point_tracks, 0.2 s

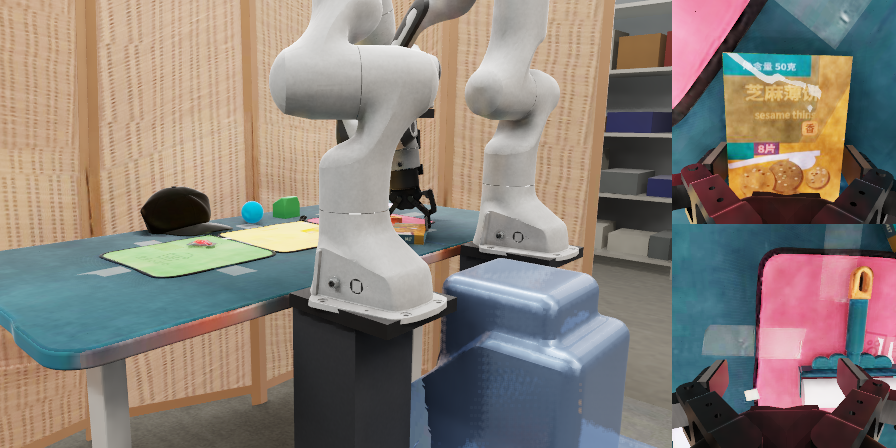R 195 -181 1664, -1 98 18, -70 12 -71, 85. L 182 15 1414, 12 98 16, 97 -8 -23, 85. Camera 288, 0 -98 -18
0: (403.1, 121.6, 1.643)
1: (412.7, 162.1, 1.701)
2: (390.9, 163.7, 1.626)
10: (403.8, 182.5, 1.395)
11: (429.6, 228.3, 1.402)
12: (387.9, 231.5, 1.426)

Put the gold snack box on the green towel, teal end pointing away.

0: (403.1, 121.6, 1.642)
1: (412.7, 162.1, 1.700)
2: (390.9, 163.7, 1.626)
10: (411.3, 182.8, 1.391)
11: (432.4, 230.8, 1.401)
12: (390.3, 230.1, 1.423)
